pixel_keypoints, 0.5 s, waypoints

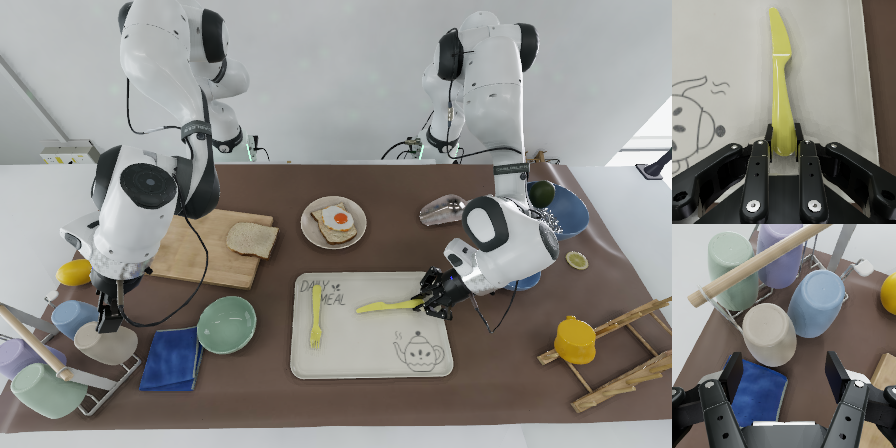R -446 165 611, -57 64 51, -38 -76 53, 74. L 208 203 815, -53 51 68, -3 -81 59, 23. Camera 795, 1 -59 -81

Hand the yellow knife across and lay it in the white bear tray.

R285588490269678482269607489 L617590500580612491581623508
